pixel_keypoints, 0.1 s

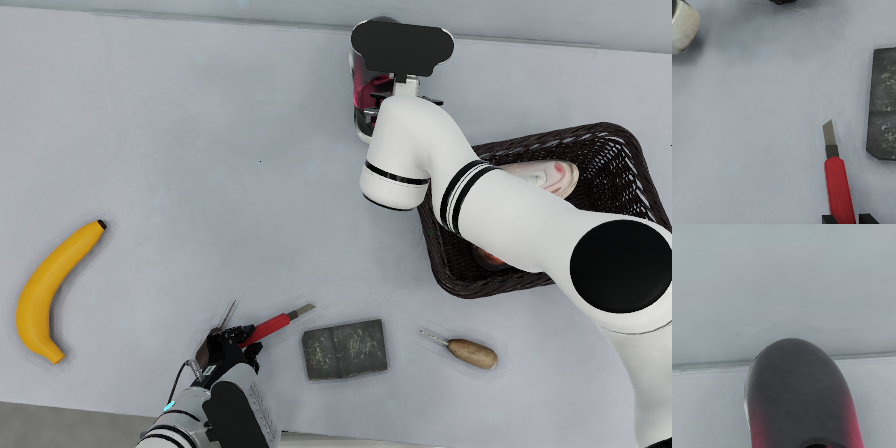R 92 -163 843, 12 -34 93, 99 13 -7, 9. L -110 148 810, 25 -35 90, 35 90 26, 19. Camera 879, -3 -26 -97

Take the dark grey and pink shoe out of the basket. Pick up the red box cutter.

R570346515563320513578323514 L372758498415682495410662501
